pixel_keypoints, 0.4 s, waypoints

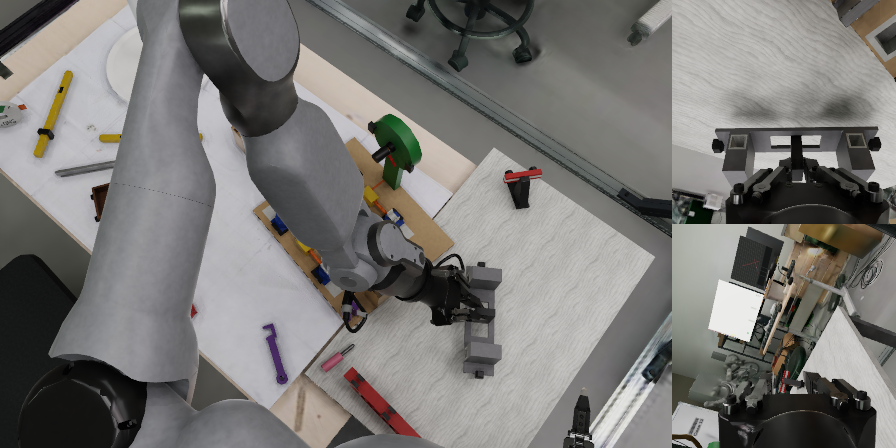R 343 245 840, 28 -84 46, 31 54 79, 33. L 233 143 965, 69 37 62, 11 -91 41, 12. Camera 1016, 0 -37 -93

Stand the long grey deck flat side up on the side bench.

R737880500746753498746772502 L605579460648613461651630461
